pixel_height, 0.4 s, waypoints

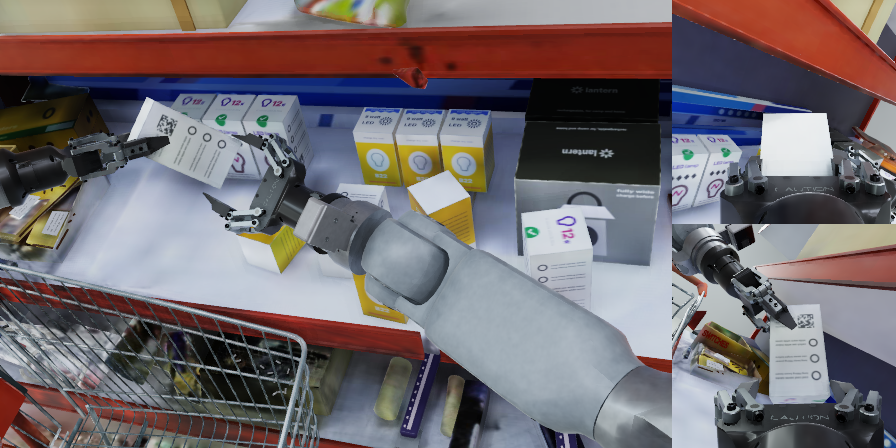R -249 526 694, -74 -4 67, 57 -57 59, 79. L -315 487 721, 89 17 42, 45 -37 -81, 61. Camera 705, -14 68 72, 98 20 0

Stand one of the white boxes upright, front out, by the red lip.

R215162180500500499501 L169140217500500500495
